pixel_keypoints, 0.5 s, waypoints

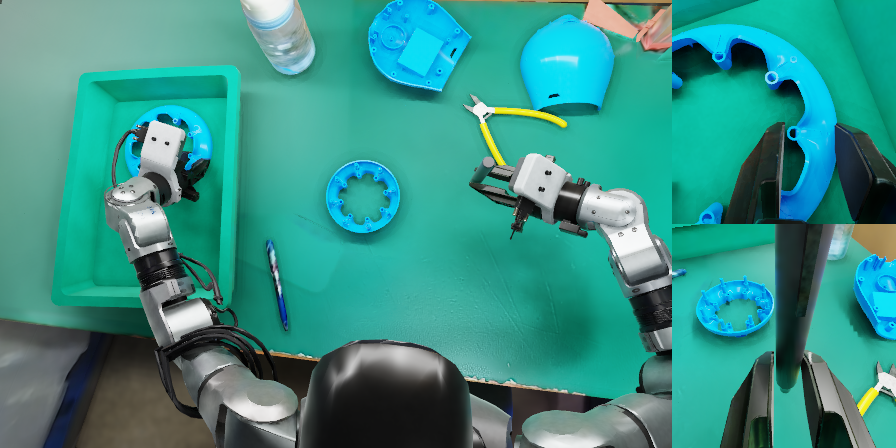R 191 -60 730, -79 -30 54, 39 -92 7, 14. L -220 -102 872, 33 -48 81, 92 34 -18, 28. Camera 851, -13 -12 -98

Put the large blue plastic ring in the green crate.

R725472502631443503637422502 L318454507380414505346396508
